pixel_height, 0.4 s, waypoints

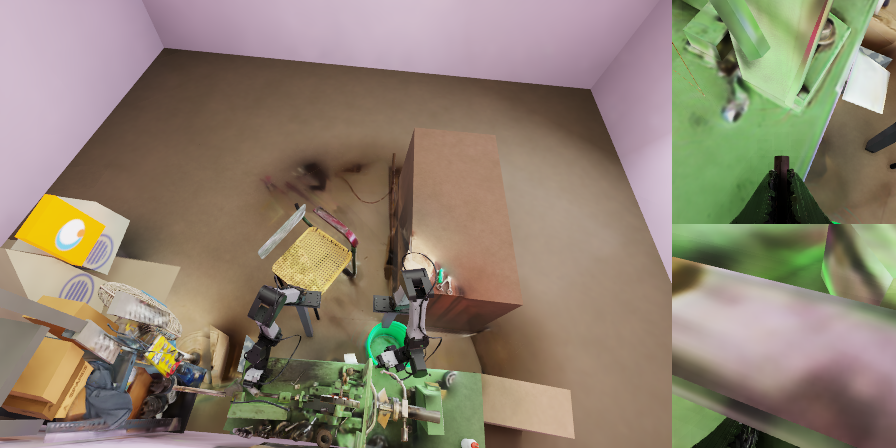R -332 1454 87, -18 45 -88, -98 0 21, 25. L 185 1429 181, -71 65 -26, -35 -1 94, 7. Camera 1470, 0 85 52, 100 0 0

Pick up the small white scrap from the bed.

R255392014500501500492 L380366041500500500497
